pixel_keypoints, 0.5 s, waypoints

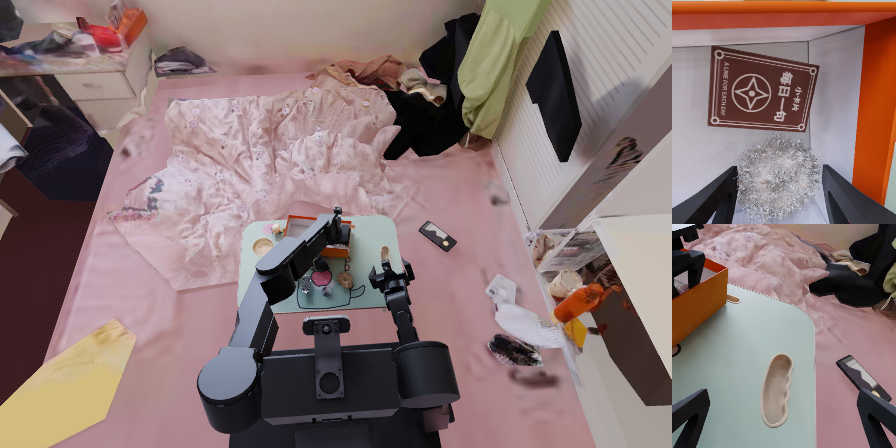R 183 141 1338, -7 -61 79, 94 -32 -15, 99. L 17 73 1464, 25 47 85, 96 1 -29, 53. Camera 1304, -1 -54 -84

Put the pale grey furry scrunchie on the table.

L495509503514531503492530504
